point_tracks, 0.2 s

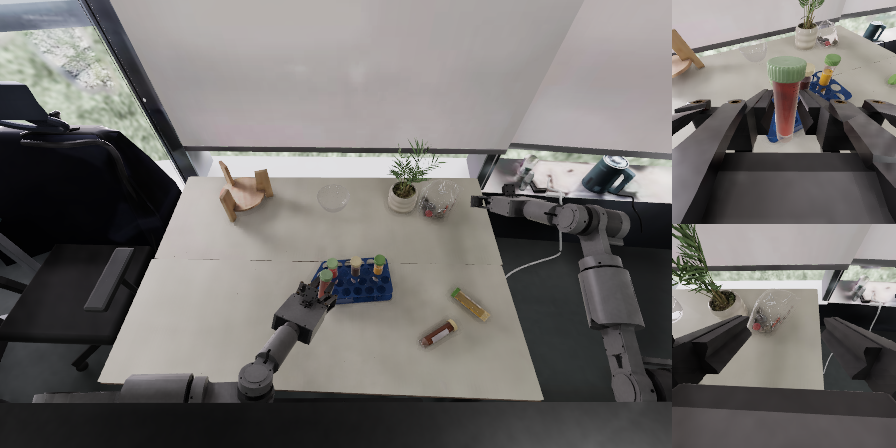R 456 -74 963, -1 -19 98, 100 1 1, 74. L -32 164 856, 30 -28 91, 92 33 -20, 26. Base. Camera 945, -2 -60 -80
0: (508.9, 204.3, 0.845)
1: (471.8, 199.1, 0.962)
2: (502.9, 199.6, 0.964)
10: (306.7, 308.7, 0.746)
11: (331.9, 288.4, 0.851)
12: (316.0, 282.1, 0.860)
base: (0.000, 0.000, 0.000)

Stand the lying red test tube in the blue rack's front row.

0: (508.9, 204.3, 0.845)
1: (471.9, 199.1, 0.962)
2: (503.0, 199.5, 0.963)
10: (308.0, 307.4, 0.752)
11: (330.5, 286.5, 0.858)
12: (319.2, 282.0, 0.865)
base: (0.000, 0.000, 0.001)
